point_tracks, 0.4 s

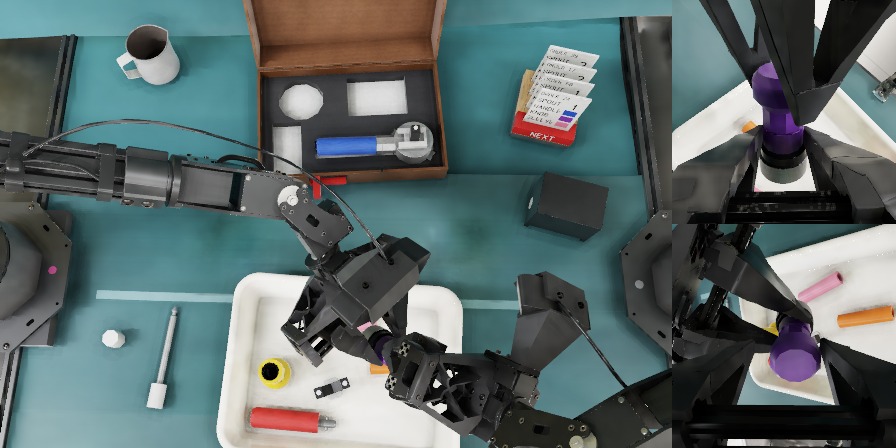R 78 135 593, -50 -17 85, 78 35 53, 50. L 55 132 631, 50 76 42, -72 63 -29, 29. Camera 792, -2 -30 -95
0: (501.5, 410.3, 0.491)
1: (387.9, 349.6, 0.574)
2: (437.5, 365.5, 0.611)
10: (330.5, 265.5, 0.581)
11: (371.4, 363.3, 0.624)
12: (402.7, 331.7, 0.638)

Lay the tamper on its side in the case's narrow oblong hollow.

0: (543.1, 438.9, 0.453)
1: (413.0, 372.3, 0.536)
2: (463.9, 387.9, 0.573)
10: (328.4, 263.2, 0.580)
11: (378.8, 352.1, 0.627)
12: (391.7, 338.9, 0.633)
